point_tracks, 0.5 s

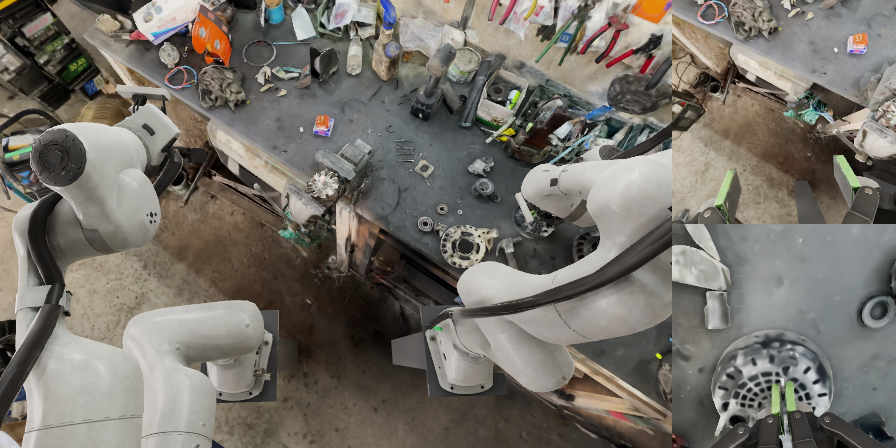R 595 -30 1122, 0 33 94, -38 -87 31, 6. L -329 -142 779, 0 -18 98, 100 -1 0, 87. Camera 1088, -1 -33 -94
0: (556.8, 198.0, 1.009)
1: (536.8, 217.7, 1.118)
2: (532.1, 210.1, 1.126)
10: (149.8, 156.2, 0.661)
11: (203.7, 155.6, 0.779)
12: (152.1, 156.1, 0.779)

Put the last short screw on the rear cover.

0: (557.4, 197.5, 1.009)
1: (538.9, 219.4, 1.116)
2: (531.4, 207.5, 1.129)
